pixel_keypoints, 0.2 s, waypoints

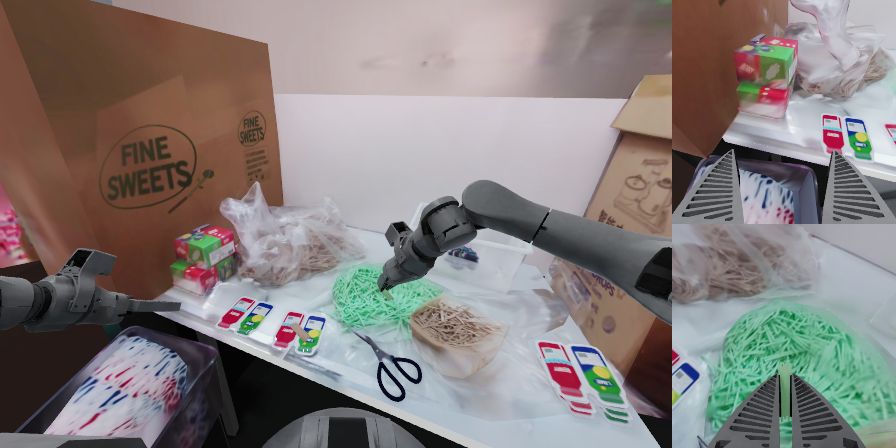R 137 178 767, -19 54 82, 93 -15 32, 13. L -440 190 650, 12 28 95, 99 8 -15, 118. Base. Camera 587, 0 -90 -44

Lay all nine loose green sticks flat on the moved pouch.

R563568499543595501550592497 L272617500345623499292613501 B500500500
